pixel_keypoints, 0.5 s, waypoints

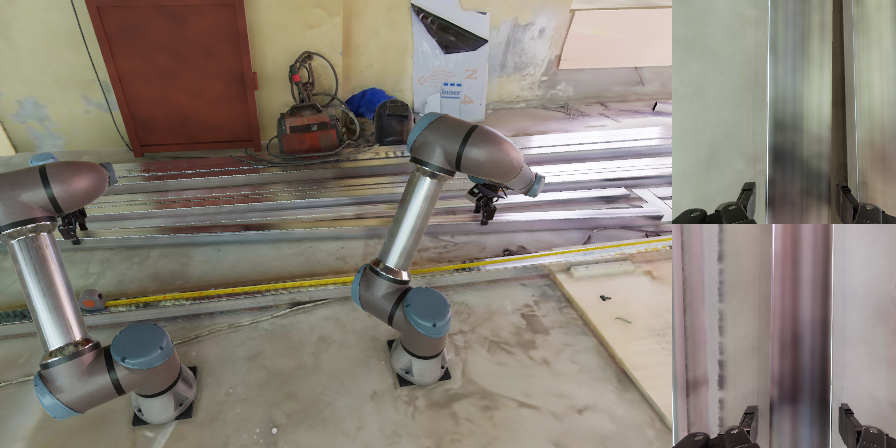R 538 -23 1560, 0 78 63, 8 63 -77, 67. L -908 44 1487, 0 78 63, -7 -62 78, 66. Camera 1003, 0 -78 -62

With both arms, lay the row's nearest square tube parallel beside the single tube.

R649456506639486503646505508 L235482506253511505243534505
